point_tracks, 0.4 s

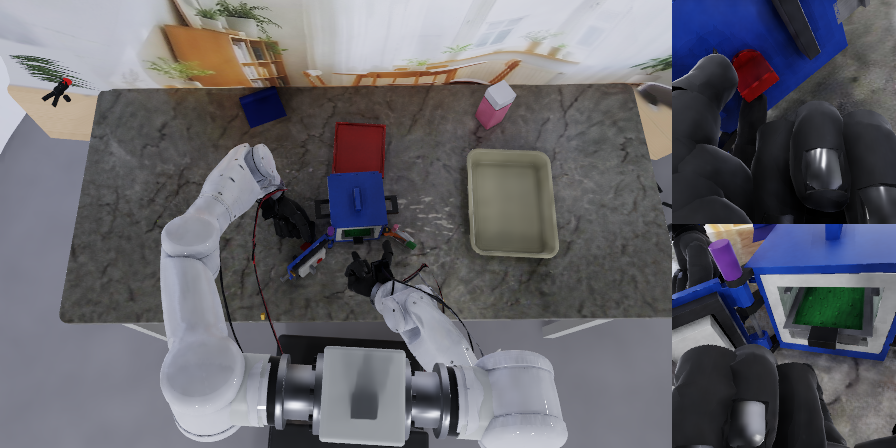R 67 58 1234, 5 -86 51, 72 -32 -61, 77, tips -42 -91 217, -27 -191 212, -25 -123 111, 3 -113 108, 6 -116 93. L -66 42 1263, 77 59 -26, 2 39 92, 16, tips 21 142 194, 29 163 184, -4 137 98, 19 125 96, 23 129 78. Camera 1277, 0 -34 -94
0: (362.0, 292.9, 1.173)
1: (348.8, 253.3, 1.264)
2: (378.6, 241.7, 1.205)
3: (-0.042, -0.091, 0.217)
4: (-0.027, -0.191, 0.212)
5: (-0.025, -0.123, 0.111)
6: (0.003, -0.113, 0.108)
7: (0.006, -0.116, 0.093)
10: (274.6, 213.0, 1.294)
11: (310.1, 243.2, 1.279)
12: (309.2, 238.1, 1.246)
13: (0.021, 0.142, 0.194)
14: (0.029, 0.163, 0.184)
15: (-0.004, 0.137, 0.098)
16: (0.019, 0.125, 0.096)
17: (0.023, 0.129, 0.078)

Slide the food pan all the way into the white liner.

0: (368.6, 294.2, 1.178)
1: (351.5, 251.6, 1.258)
2: (377.1, 239.5, 1.183)
10: (274.7, 213.2, 1.294)
11: (310.2, 243.5, 1.280)
12: (309.2, 238.0, 1.245)
